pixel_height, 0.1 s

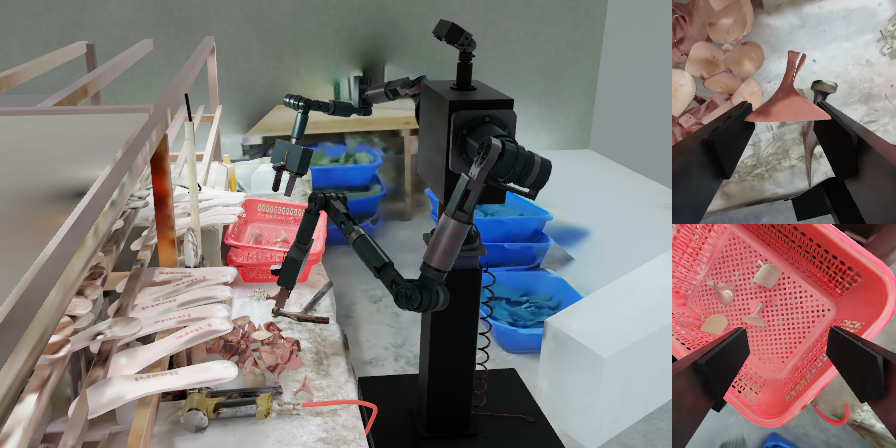R -175 671 2158, -28 94 -21, -62 0 79, 64. L -136 795 1619, -31 95 5, 16 0 99, 47. Camera 882, 0 34 94, 100 0 0

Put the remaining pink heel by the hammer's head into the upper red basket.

R282190211500500500501 L284296092501500503496
